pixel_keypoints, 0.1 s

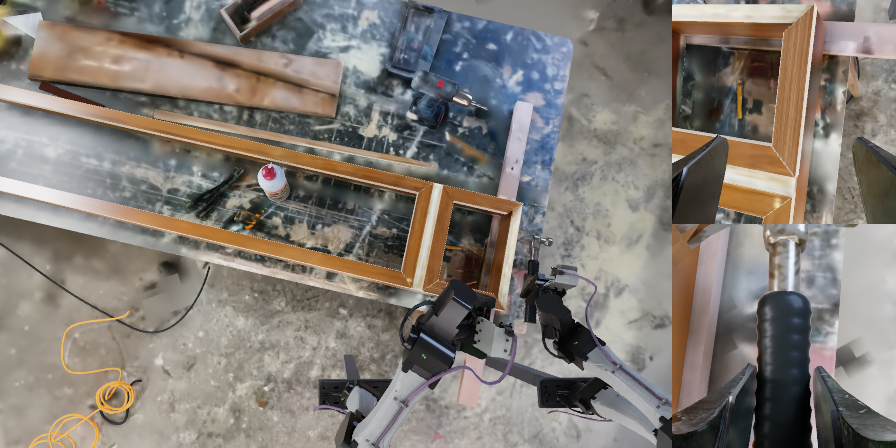R 546 148 1225, 12 -72 68, 99 17 1, 33. L 290 193 965, 76 3 65, -12 99 10, 73. Camera 1313, 0 -17 -99

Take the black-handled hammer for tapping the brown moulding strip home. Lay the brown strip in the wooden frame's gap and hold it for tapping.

R699637533692581528698583527 L599641500629665500635599500
